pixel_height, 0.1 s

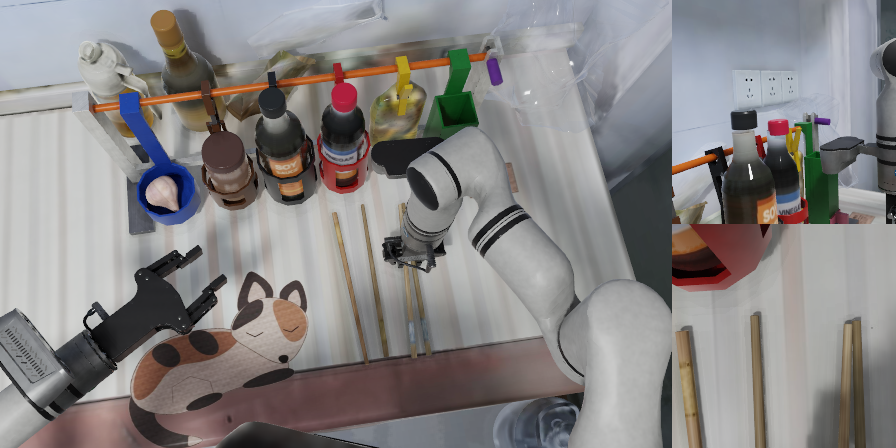R 112 880 234, 0 100 -1, 99 1 11, 20. L -156 684 168, 73 13 67, 67 4 -74, 39. Camera 892, 0 95 31, 100 0 0

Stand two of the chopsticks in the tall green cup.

R411259011500501500488 L203271208500500500501
